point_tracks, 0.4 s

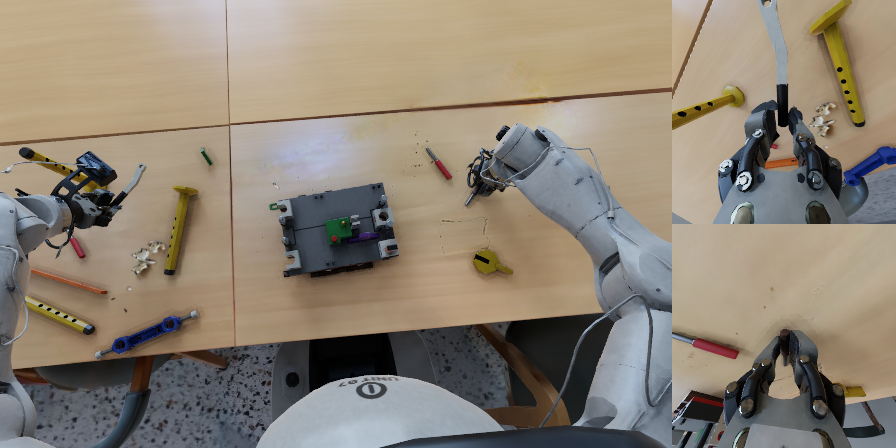R 388 -107 936, 4 14 99, 82 56 -11, 12. L -523 -42 811, 9 -17 98, 79 61 3, 14. Camera 909, 0 -21 -98
0: (499.3, 171.5, 0.817)
1: (475.3, 181.1, 0.938)
2: (485.6, 187.6, 0.934)
10: (67.8, 213.4, 0.693)
11: (117.4, 210.6, 0.812)
12: (105.7, 201.7, 0.811)

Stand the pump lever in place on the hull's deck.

0: (500.0, 170.8, 0.814)
1: (477.8, 181.7, 0.934)
2: (484.3, 185.7, 0.932)
10: (67.7, 197.6, 0.662)
11: (114.2, 193.1, 0.781)
12: (107.0, 187.0, 0.778)
